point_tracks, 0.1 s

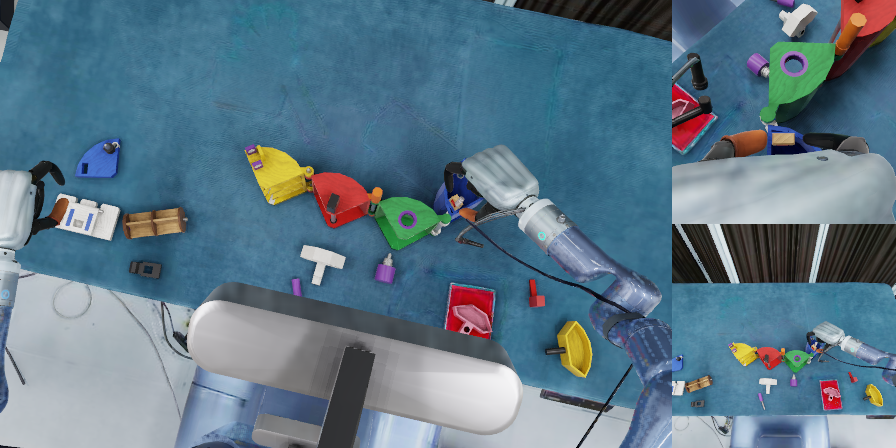R 196 -38 979, -46 36 81, -47 -87 12, 33, tips 2 100 113, -8 128 135, -13 79 74, -29 85 66, -47 88 59. L -407 -48 904, 48 -20 85, -2 -98 -22, 18, tips -3 103 110, 14 123 133, 23 76 92, 36 81 76, 55 87 71. Camera 1103, 0 -18 -98
0: (509.1, 168.0, 0.882)
1: (465.8, 214.5, 0.976)
2: (449.5, 186.1, 0.982)
3: (0.002, 0.100, 0.113)
4: (-0.008, 0.128, 0.135)
5: (-0.013, 0.079, 0.074)
6: (-0.029, 0.085, 0.066)
7: (-0.047, 0.088, 0.059)
10: (-15.0, 206.3, 0.801)
11: (61.7, 179.0, 0.900)
12: (64.9, 204.5, 0.908)
13: (-0.003, 0.103, 0.110)
14: (0.014, 0.123, 0.133)
15: (0.023, 0.076, 0.092)
16: (0.036, 0.081, 0.076)
17: (0.055, 0.087, 0.071)

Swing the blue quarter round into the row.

0: (514.9, 162.6, 0.863)
1: (478.6, 222.8, 0.956)
2: (447.3, 169.6, 0.968)
3: (0.001, 0.090, 0.125)
4: (-0.008, 0.145, 0.137)
10: (-14.9, 206.2, 0.801)
11: (61.5, 177.2, 0.899)
12: (65.1, 206.3, 0.909)
13: (-0.003, 0.103, 0.109)
